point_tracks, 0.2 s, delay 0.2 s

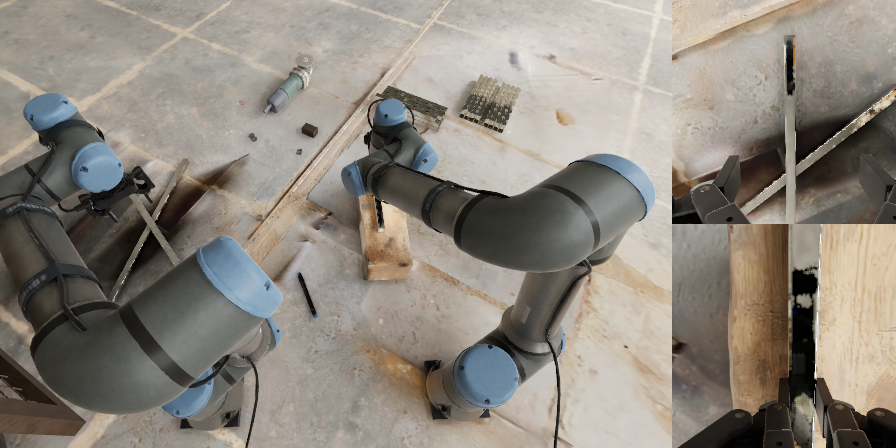R 126 -100 1107, -1 52 85, 100 -5 4, 20. L -497 -34 882, -1 53 85, -77 54 -34, 83. Camera 1007, 1 -53 -85
0: (381.4, 165.5, 1.005)
1: (370.4, 191.7, 1.106)
2: (383.3, 191.1, 1.108)
10: (106.9, 179.0, 0.780)
11: (112.6, 221.2, 0.864)
12: (152.9, 199.1, 0.899)

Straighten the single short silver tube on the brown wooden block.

0: (381.4, 166.0, 1.006)
1: (368.8, 192.1, 1.107)
2: (385.0, 191.5, 1.109)
10: (106.9, 179.0, 0.780)
11: (112.7, 221.2, 0.864)
12: (152.9, 199.1, 0.899)
